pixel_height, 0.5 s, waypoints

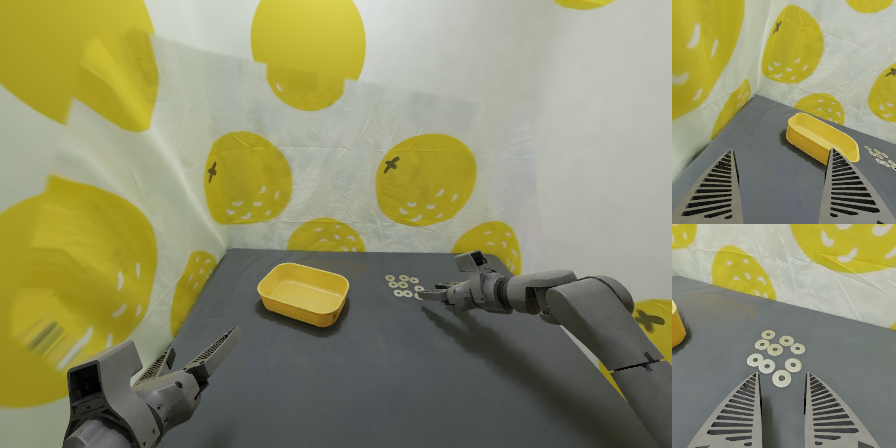R 274 535 601, -34 61 71, 90 0 43, 58. L -238 420 333, -1 36 93, 94 -31 13, 119. Base. Camera 584, 0 47 88, 100 0 0

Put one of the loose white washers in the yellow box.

R429289046499498499501 L204343164 B500500500
